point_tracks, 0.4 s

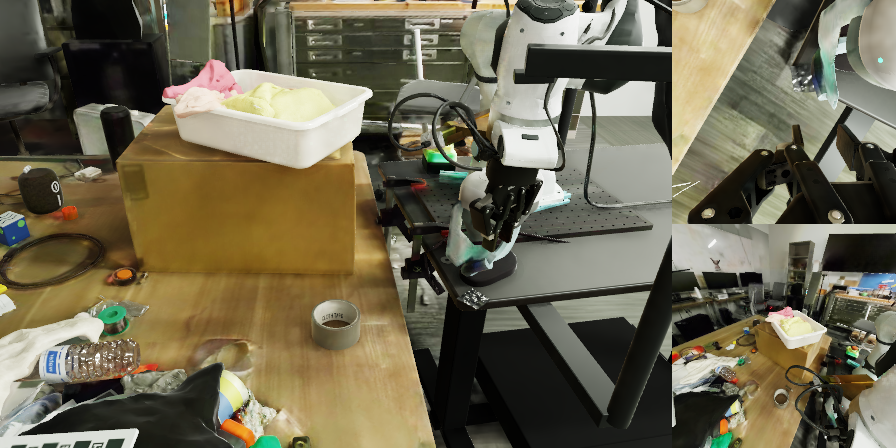R 249 23 814, 0 81 58, 80 -35 48, 35. Camera 659, 0 -87 -50
0: (512.3, 171.5, 0.744)
1: (485.5, 245.6, 0.801)
2: (509.0, 232.6, 0.827)

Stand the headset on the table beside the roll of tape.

0: (521.5, 166.7, 0.757)
1: (496.5, 241.6, 0.810)
2: (516.9, 227.7, 0.840)
